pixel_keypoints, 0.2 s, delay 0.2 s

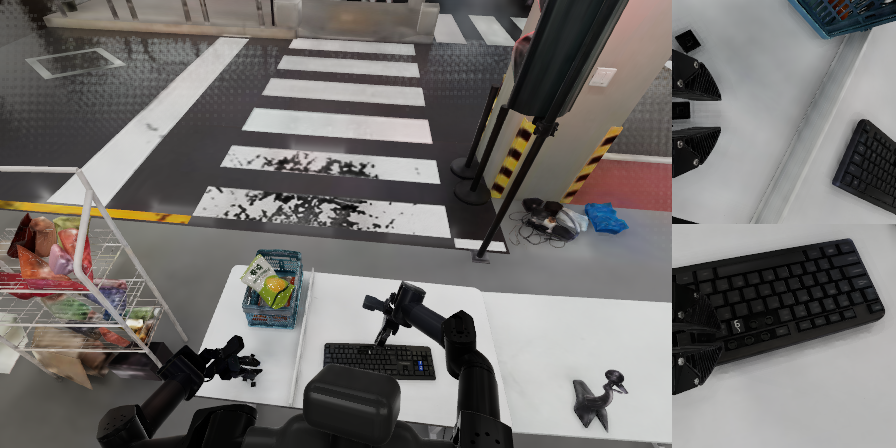R 168 475 1312, -28 80 53, 25 -47 84, 9. L -300 546 1254, 59 39 71, 43 59 -68, 24. Camera 1332, 2 -69 -72

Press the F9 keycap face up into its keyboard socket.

R550654495542682507542677499 L400709499423722506420711499
